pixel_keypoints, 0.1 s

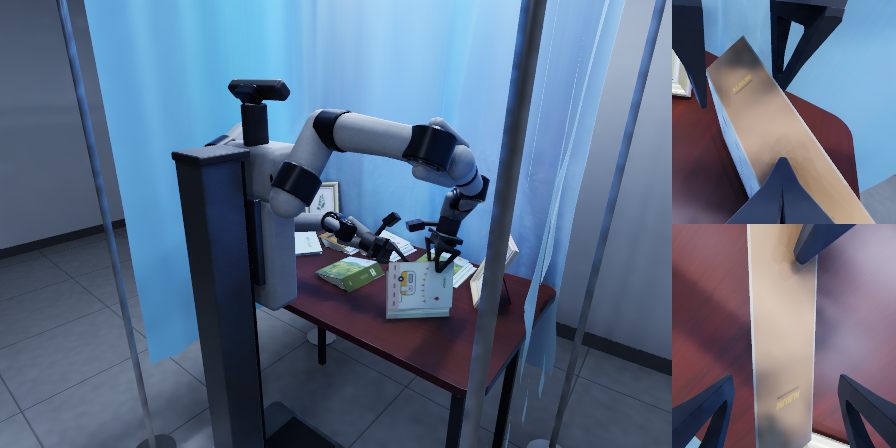R 269 110 1095, -26 95 19, -7 -21 97, 64. L 187 105 1100, 78 45 -43, -44 -10 -89, 0. Camera 626, 0 -94 -34

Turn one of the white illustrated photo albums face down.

R611509501598576518593568482 L532527497567559498569559498
